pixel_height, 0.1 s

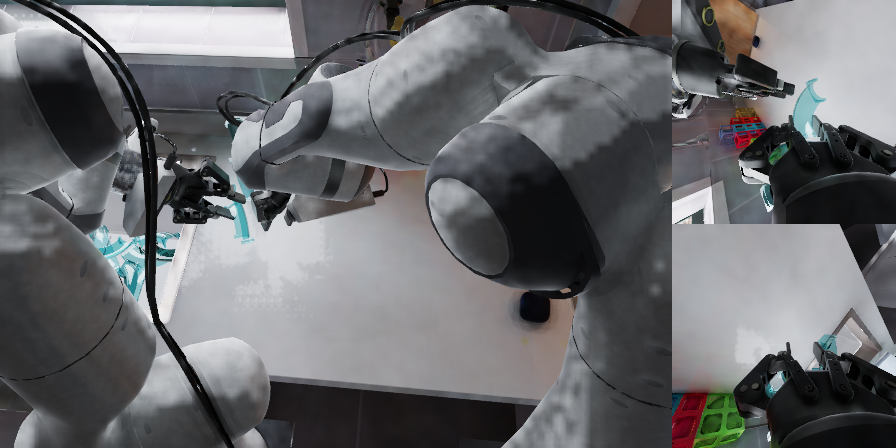R -154 809 521, -40 91 -6, -81 -38 -44, 43. L -233 799 549, 77 64 3, -60 73 -33, 37. Camera 1117, -5 84 53, 100 6 0

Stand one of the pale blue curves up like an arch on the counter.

R277221305503500498499 L245218271484486490463
